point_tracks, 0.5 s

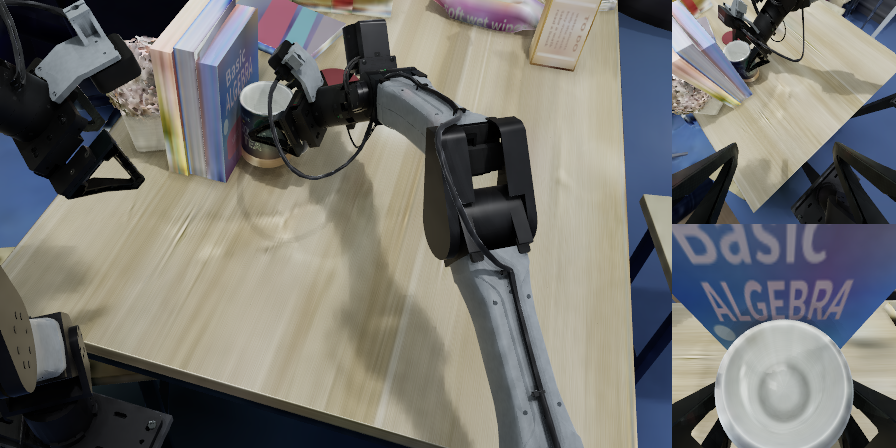R -101 -157 954, -90 8 44, 26 -71 66, 79. L -227 -77 649, 47 26 84, 57 64 -52, 98. Camera 696, 8 -66 -75
0: (340.5, 104.9, 0.902)
1: (256.0, 138.4, 0.922)
2: (277.9, 98.3, 0.986)
10: (1.2, 96.6, 0.547)
11: (133.9, 183.1, 0.618)
12: (87.8, 115.0, 0.679)

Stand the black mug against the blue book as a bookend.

0: (339.1, 115.3, 0.915)
1: (258.1, 147.5, 0.941)
2: (278.1, 112.7, 1.000)
10: (1.2, 96.5, 0.547)
11: (133.9, 183.1, 0.618)
12: (87.9, 115.0, 0.679)
